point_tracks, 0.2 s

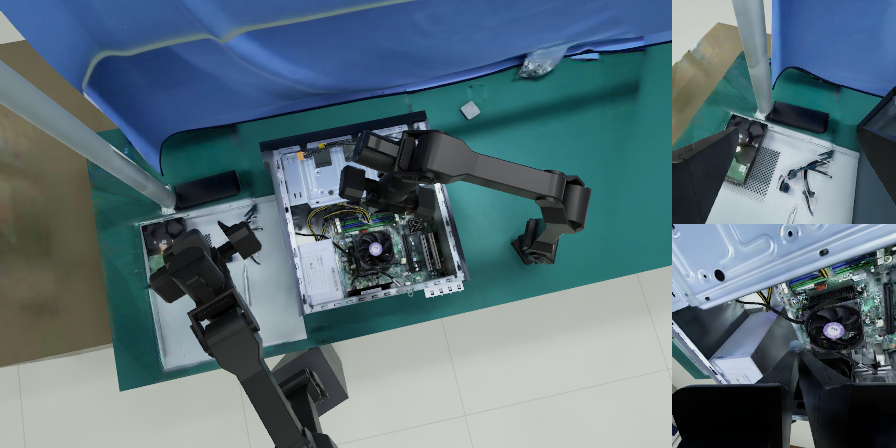R 73 -29 950, -34 39 86, 94 23 27, 1. L -248 28 866, -41 -54 73, 85 -51 9, 86. Camera 1140, 1 -17 -99
0: (400.0, 181.4, 0.847)
1: (367.7, 208.3, 0.947)
2: (377.5, 210.8, 0.953)
10: (213.8, 281.0, 0.778)
11: (224.9, 224.2, 0.871)
12: (173.5, 254.3, 0.861)

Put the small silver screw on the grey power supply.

0: (374.3, 205.8, 0.849)
1: (343.2, 230.5, 0.947)
2: (352.4, 232.6, 0.953)
10: (213.8, 281.0, 0.778)
11: (225.1, 224.2, 0.871)
12: (173.6, 254.2, 0.861)
